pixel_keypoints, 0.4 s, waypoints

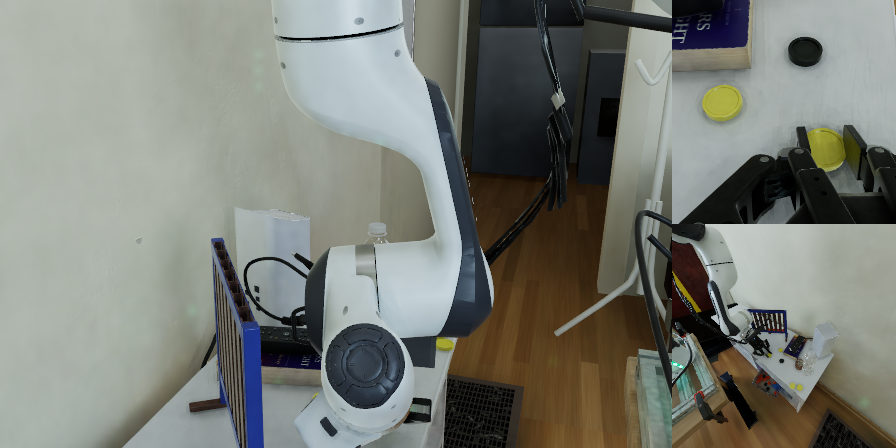R 55 253 889, 9 38 92, 99 6 -12, 31. Camera 524, 0 -95 -30

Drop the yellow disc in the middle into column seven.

R513534500522621472537627469
